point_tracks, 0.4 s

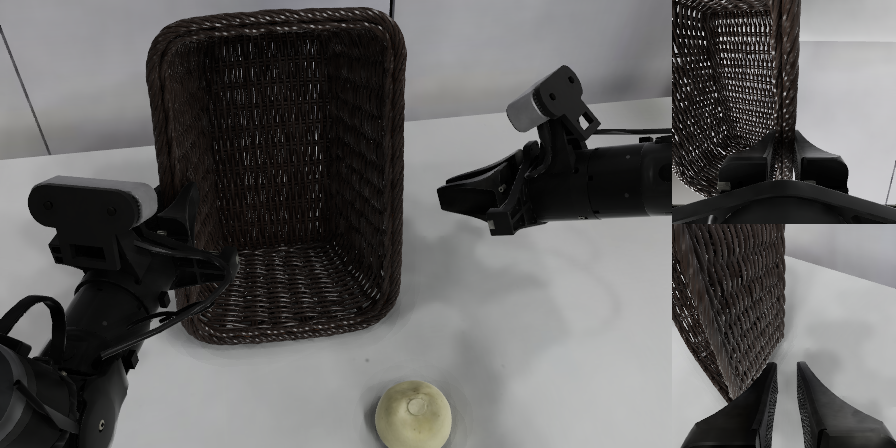R 108 -28 690, -80 4 60, 53 -41 74, 13. L -131 -21 637, 21 -63 75, -98 -9 20, 14. Camera 613, 0 -65 -76
0: (590.9, 183.2, 0.618)
1: (449.1, 199.5, 0.678)
2: (464.5, 185.4, 0.702)
10: (115.7, 300.6, 0.547)
11: (158.1, 196.3, 0.640)
12: (196.6, 199.8, 0.633)

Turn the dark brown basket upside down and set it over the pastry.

0: (551.0, 133.2, 0.659)
1: (413.0, 155.3, 0.693)
2: (417.9, 149.7, 0.711)
10: (115.8, 300.6, 0.547)
11: (166.1, 196.9, 0.639)
12: (188.8, 199.0, 0.635)
